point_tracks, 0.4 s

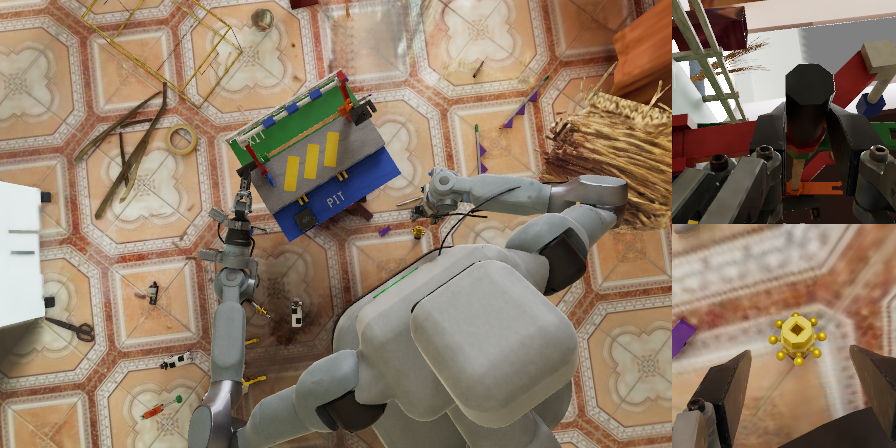R 283 -5 1456, -3 31 95, 99 10 0, 59. L -224 -134 1124, 14 -99 -5, 8 6 -99, 22. Camera 1533, 0 -5 -100
0: (430.9, 209.9, 1.342)
1: (410.4, 221.2, 1.456)
2: (434.3, 223.7, 1.456)
10: (241.2, 217.8, 1.131)
11: (246.4, 170.4, 1.104)
12: (248.4, 171.3, 1.145)

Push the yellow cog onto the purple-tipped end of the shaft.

0: (428.4, 214.1, 1.367)
1: (409.1, 225.2, 1.481)
2: (431.7, 227.0, 1.481)
10: (241.2, 217.8, 1.131)
11: (246.9, 170.7, 1.114)
12: (247.8, 171.1, 1.134)
